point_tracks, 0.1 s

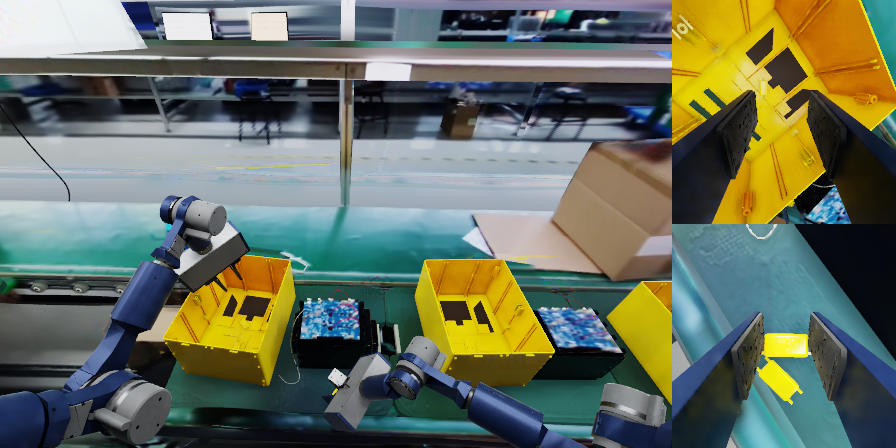R -7 412 781, -41 46 79, 58 -54 61, 32. L -268 143 812, 4 55 83, 73 -59 35, 37. Base. Camera 854, 0 -76 -65
0: (355.4, 390.1, 0.687)
1: (326.7, 402.0, 0.765)
2: (339.2, 383.5, 0.797)
10: (213.0, 258.8, 0.712)
11: (239.6, 273.3, 0.822)
12: (220.6, 288.0, 0.802)
base: (0.000, 0.000, 0.000)

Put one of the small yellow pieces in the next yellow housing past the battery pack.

0: (366.9, 382.2, 0.669)
1: (336.7, 394.6, 0.749)
2: (348.1, 377.4, 0.778)
base: (0.000, 0.000, 0.001)
